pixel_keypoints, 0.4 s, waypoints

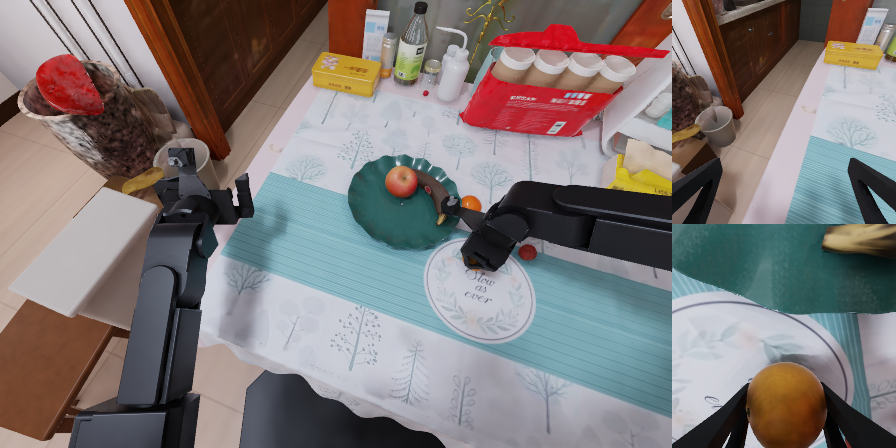R 278 61 591, 0 50 86, 63 -67 39, 50. L -214 -81 541, -1 -64 77, 100 -1 0, 99. Base. Camera 568, 0 -50 -87

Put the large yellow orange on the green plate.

R677483478640552480655519476 L359496500414433500352434500 B500500500
